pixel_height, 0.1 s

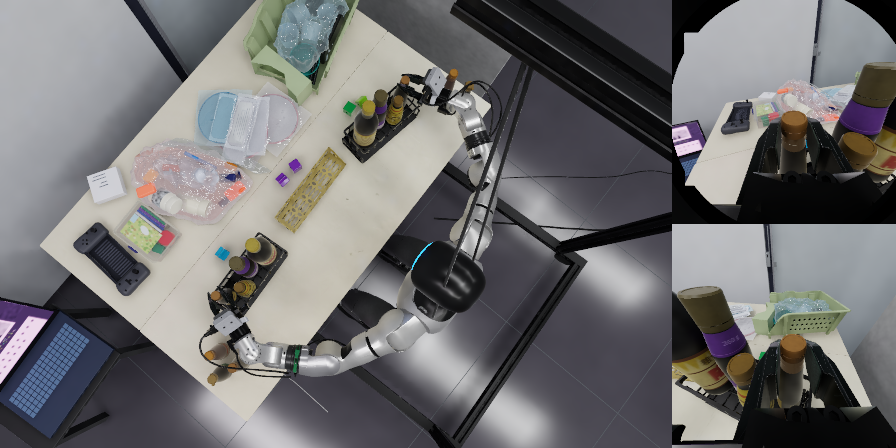R 174 1215 580, -87 14 47, 48 -1 88, 24. L -307 1217 20, -57 7 82, 82 1 57, 24. Camera 1410, 0 99 16, 100 0 0

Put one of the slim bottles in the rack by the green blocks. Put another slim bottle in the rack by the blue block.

R403082190498500498515 L216293188500500499516
